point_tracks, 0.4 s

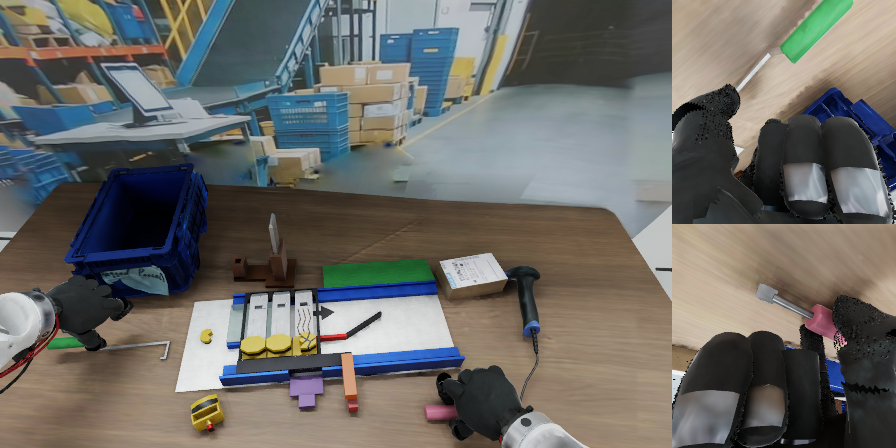R 195 321 628, -42 63 65, -1 71 -70, 17, tips -9 -126 189, -8 -160 189, -19 -128 102, 4 -122 105, 16 -120 95. L -424 192 673, 3 75 67, 4 -67 75, 40, tips -24 109 195, -24 164 199, -21 118 118, -1 113 120, 10 115 110. Camera 684, -1 -70 -71
0: (499.3, 387.6, 0.550)
1: (447.6, 400.2, 0.641)
2: (452.1, 423.5, 0.615)
3: (-0.009, -0.126, 0.189)
4: (-0.008, -0.160, 0.189)
5: (-0.019, -0.128, 0.102)
6: (0.004, -0.122, 0.105)
7: (0.016, -0.120, 0.095)
10: (71.3, 287.3, 0.593)
11: (112.8, 314.7, 0.696)
12: (96.3, 343.5, 0.651)
13: (-0.024, 0.109, 0.195)
14: (-0.024, 0.164, 0.199)
15: (-0.021, 0.118, 0.118)
16: (-0.001, 0.113, 0.120)
17: (0.010, 0.115, 0.110)

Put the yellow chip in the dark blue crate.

0: (498.1, 388.3, 0.550)
1: (447.4, 406.3, 0.635)
2: (449.8, 418.8, 0.621)
10: (135.4, 279.0, 0.614)
11: (181.5, 305.8, 0.713)
12: (161.0, 336.4, 0.666)
13: (-0.025, 0.108, 0.195)
14: (-0.026, 0.166, 0.200)
